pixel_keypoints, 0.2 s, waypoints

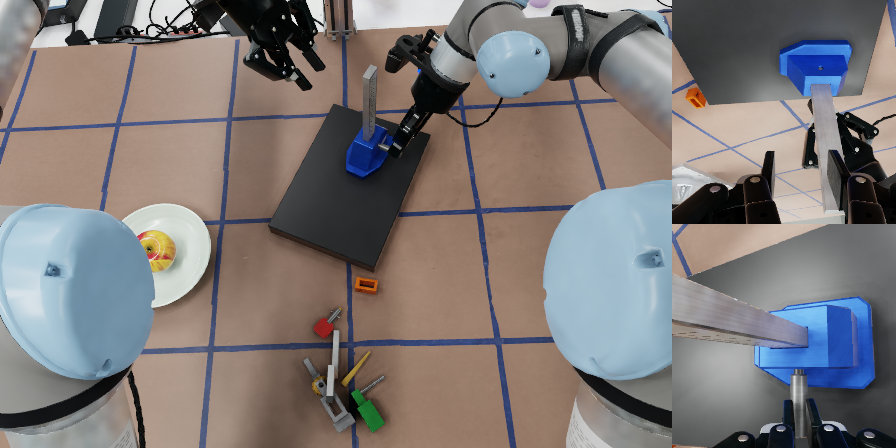R 109 -137 852, -39 59 71, 46 -55 70, 12. L -39 -229 719, 58 58 57, 48 -81 34, 40. Camera 808, -5 -41 -91

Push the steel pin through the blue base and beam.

R593310501555390506560383496 L422178500483258499466295501
